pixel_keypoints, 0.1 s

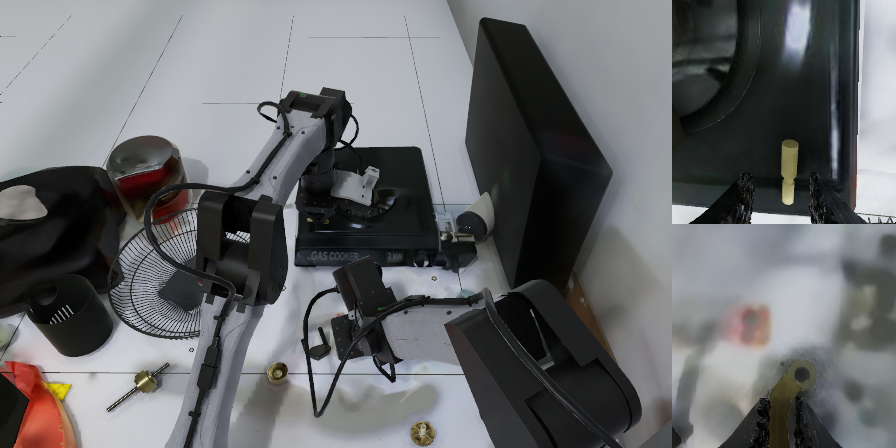R 36 184 837, -13 23 97, 97 -19 17, 15. L -30 -22 913, 1 55 84, -11 83 -54, 30. Camera 745, 0 -70 -72

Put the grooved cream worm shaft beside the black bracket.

R535661500515664502527660498 L481429508483504508486475505
